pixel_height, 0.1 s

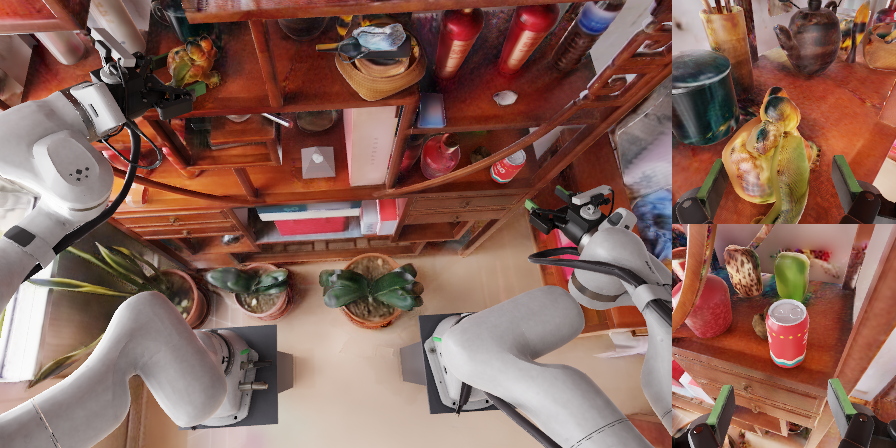R 506 983 409, -35 47 81, 92 0 40, 83. L -284 645 523, 65 33 68, 72 0 -69, 90. Camera 1122, -1 95 32, 100 1 0

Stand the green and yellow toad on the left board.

R542196139500500500499 L186068475499497501501
